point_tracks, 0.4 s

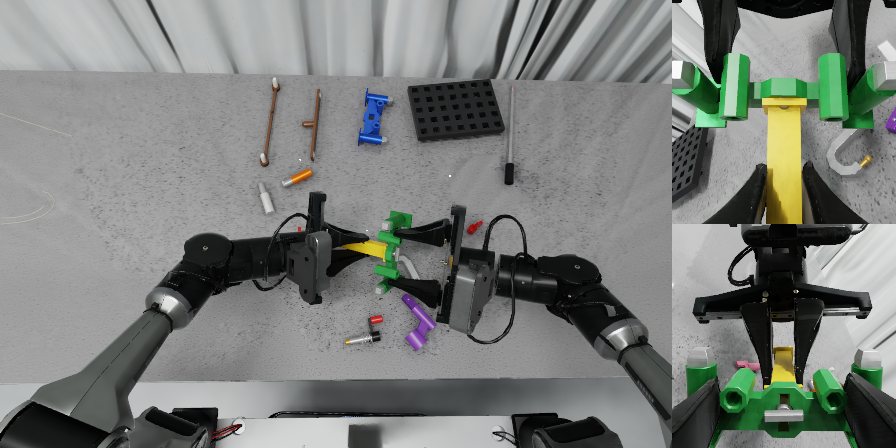R 91 48 617, -95 -14 27, 5 -95 -31, 66. L 37 33 659, 93 -7 36, -4 95 30, 18. Camera 740, 0 -37 -93
0: (488.6, 272.0, 0.584)
1: (397.3, 285.3, 0.630)
2: (403.0, 229.3, 0.603)
10: (283.1, 253.1, 0.616)
11: (359.4, 257.3, 0.665)
12: (360.9, 233.8, 0.653)

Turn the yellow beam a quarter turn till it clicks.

0: (487.9, 270.0, 0.587)
1: (398.7, 270.4, 0.628)
2: (401.0, 242.6, 0.612)
10: (283.2, 253.4, 0.616)
11: (359.8, 252.0, 0.662)
12: (360.6, 239.6, 0.656)
